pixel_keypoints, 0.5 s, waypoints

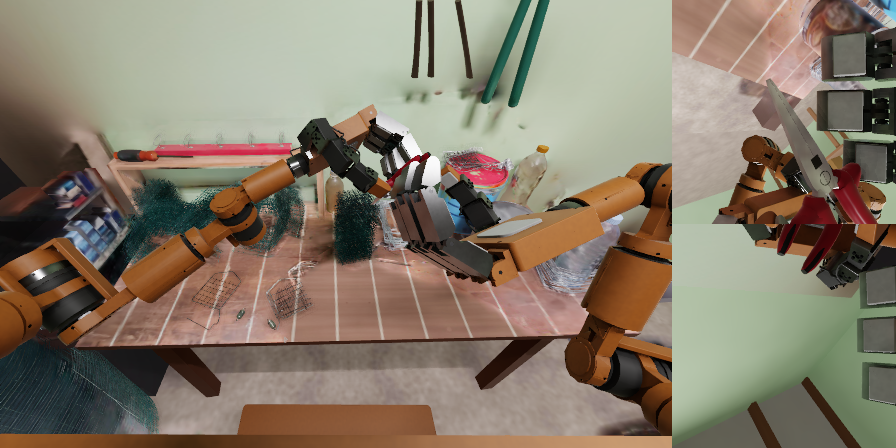R 161 -76 415, -30 -93 21, 55 1 84, 70, tips -134 -46 136, -172 -125 131, -150 -155 129, -126 -181 116. L 98 -68 485, 43 89 -16, 58 -14 80, 41, tips -131 58 131, -150 121 125, -108 132 126, -83 154 115. Base. Head 0 43. Camera 627, 0 -73 -68

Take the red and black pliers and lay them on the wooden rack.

R709552464673432466673443463t500499499m500500500r500500500 L524362501559444497546445506t500500500i500501501m501499500r500500500 B500500501
